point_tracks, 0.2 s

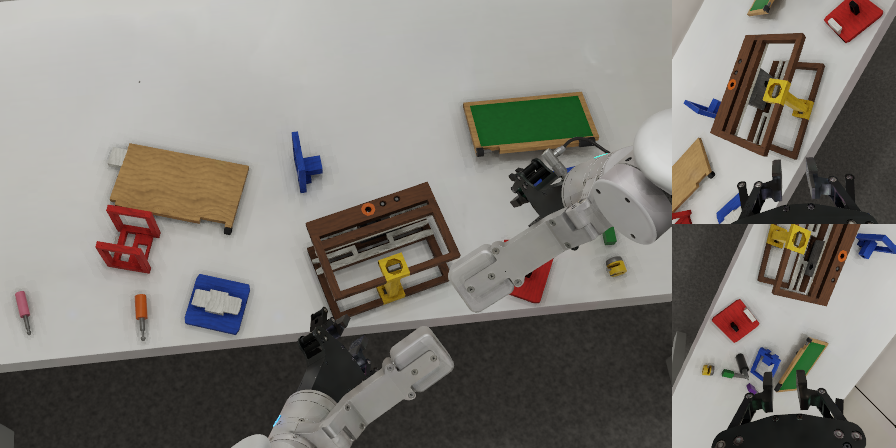R 193 -14 927, -16 8 98, -62 -78 -4, 22. L 13 119 996, 24 -42 87, 63 75 20, 23. Camera 1060, 0 -39 -92
0: (584.8, 196.3, 0.809)
1: (546.2, 226.7, 0.928)
2: (519.8, 193.1, 0.926)
10: (319.4, 405.1, 0.891)
11: (361.0, 352.5, 1.000)
12: (335.5, 322.6, 0.991)

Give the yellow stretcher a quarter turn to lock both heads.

0: (592.6, 204.4, 0.807)
1: (546.7, 231.1, 0.925)
2: (525.7, 193.4, 0.923)
10: (321.4, 393.8, 0.885)
11: (357.5, 347.8, 0.998)
12: (337.9, 315.6, 0.988)
